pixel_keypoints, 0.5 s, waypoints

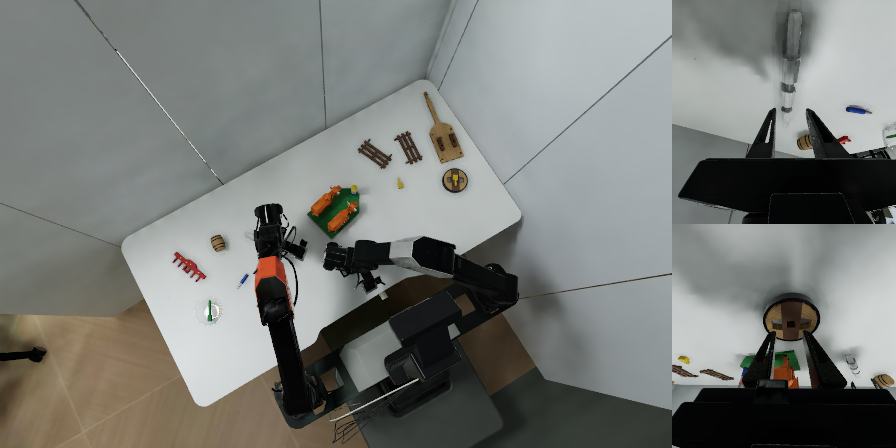R 49 114 1426, -9 7 99, -85 51 -12, 33. L -201 63 1426, -16 14 98, -36 91 -18, 37. Camera 1462, 0 -22 -98

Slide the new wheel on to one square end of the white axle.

R521556499522550499509561499 L436522507433539507439519506
